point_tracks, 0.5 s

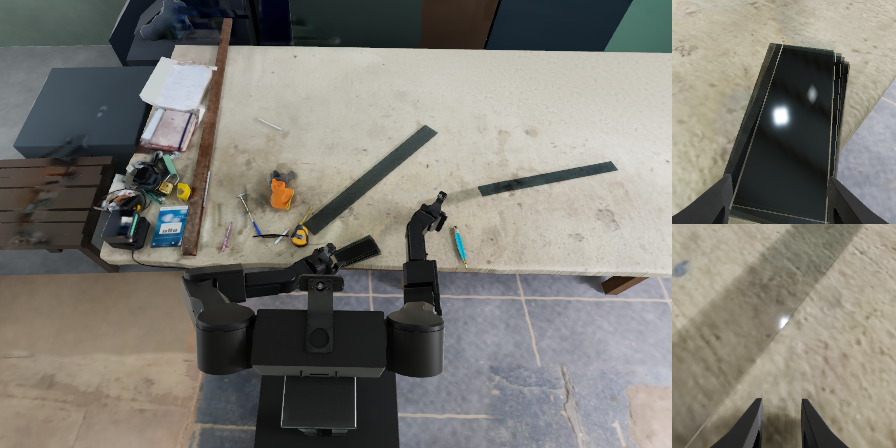R 392 -38 1481, 53 -17 83, 77 50 -39, 20. L 10 120 1363, 70 -23 67, 61 69 -40, 50. Camera 1278, 0 -50 -87
0: (427.9, 219.1, 1.381)
1: (433.8, 211.6, 1.489)
2: (443.0, 216.7, 1.473)
10: (313.6, 268.4, 1.282)
11: (345.0, 265.3, 1.349)
12: (332.8, 250.8, 1.377)

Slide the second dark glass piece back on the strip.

0: (427.2, 218.0, 1.383)
1: (433.1, 210.9, 1.491)
2: (442.2, 216.1, 1.475)
10: (313.7, 268.4, 1.282)
11: (347.3, 267.9, 1.344)
12: (330.9, 248.4, 1.382)
